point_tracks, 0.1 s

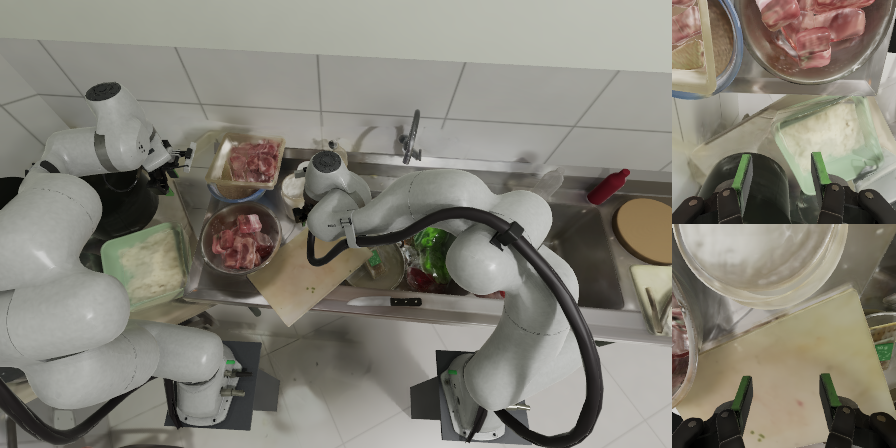R -72 -13 1191, -15 39 91, 93 -25 26, 64. L -465 -113 1057, 1 45 89, -2 89 -45, 56. Camera 1473, -1 -46 -89
0: (317.3, 203.1, 1.082)
1: (300.8, 223.1, 1.180)
2: (325.7, 216.6, 1.202)
10: (152.4, 158.3, 0.950)
11: (168.5, 195.7, 1.039)
12: (174.3, 173.0, 1.074)

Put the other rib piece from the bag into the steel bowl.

0: (338.1, 208.6, 1.071)
1: (320.4, 229.0, 1.168)
2: (345.0, 222.1, 1.190)
10: (152.4, 158.3, 0.950)
11: (168.5, 195.7, 1.039)
12: (174.4, 173.0, 1.074)
